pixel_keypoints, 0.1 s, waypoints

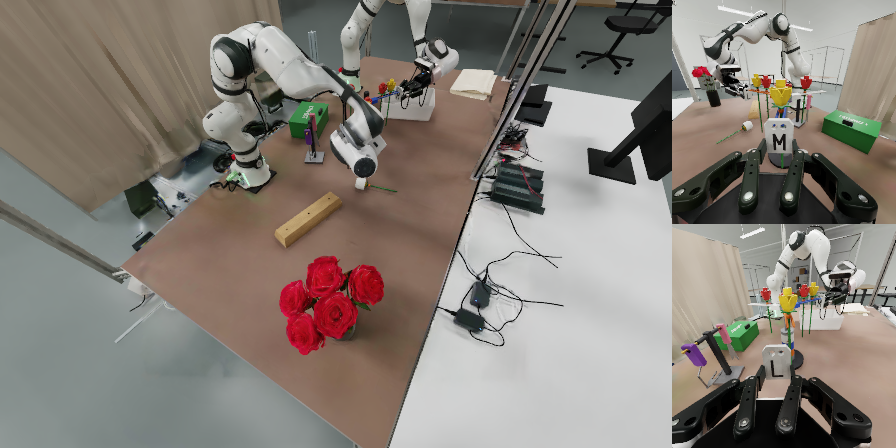R 108 -349 1063, 6 -50 86, 100 5 -4, 43. L 326 -654 1260, -82 58 -5, -51 -68 52, 43. Camera 882, -5 -60 -80

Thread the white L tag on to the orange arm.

R531393503527377495532377496 L582290499561308492564310508
